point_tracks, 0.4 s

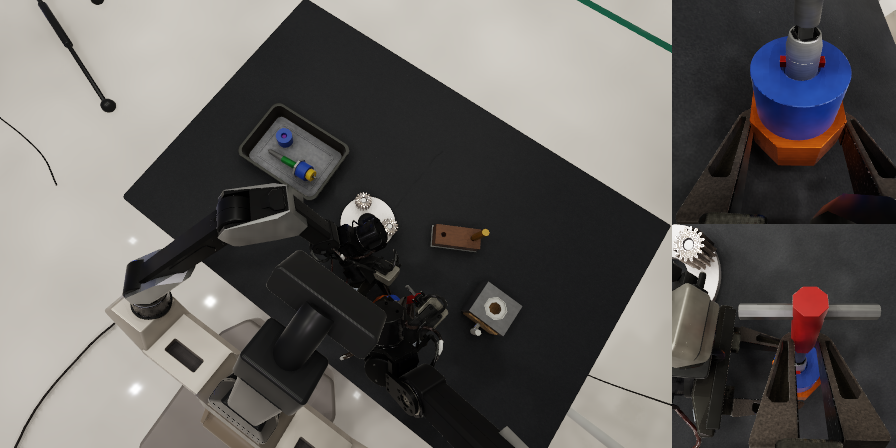R 148 165 706, 38 -36 85, 68 73 0, 15. L 110 190 798, 53 81 23, -64 57 -51, 50. Camera 855, 0 -22 -98
0: (393.0, 340.5, 0.604)
1: (401.2, 296.8, 0.706)
2: (412.5, 309.0, 0.706)
10: (356.0, 264.7, 0.771)
11: (373.8, 315.2, 0.780)
12: (390.8, 294.7, 0.816)

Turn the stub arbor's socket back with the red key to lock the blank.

0: (380.8, 323.0, 0.609)
1: (403.9, 297.1, 0.709)
2: (408.6, 305.9, 0.706)
10: (354.8, 266.4, 0.765)
11: (380.1, 308.9, 0.789)
12: (386.7, 299.7, 0.804)
